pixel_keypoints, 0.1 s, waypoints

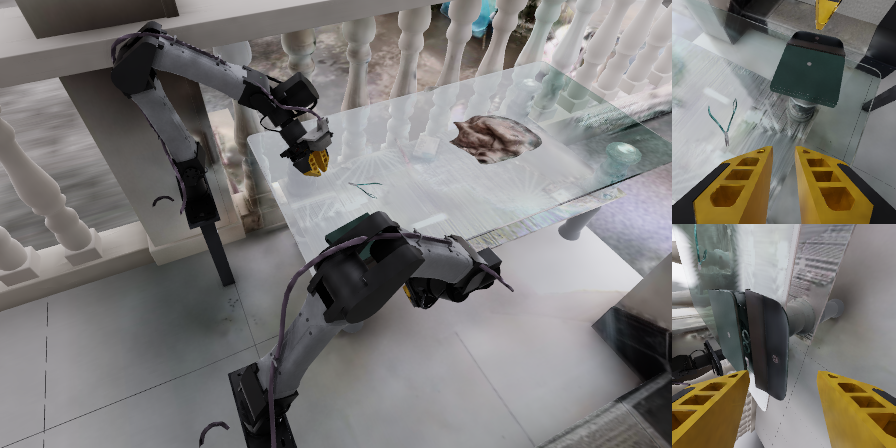R 149 114 902, -38 0 92, 44 88 18, 56. L -40 -135 997, 57 78 26, -60 61 -52, 17. Camera 791, 0 -65 -76

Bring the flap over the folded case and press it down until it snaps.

R588577517550545514565592515 L455359501473432489494406511
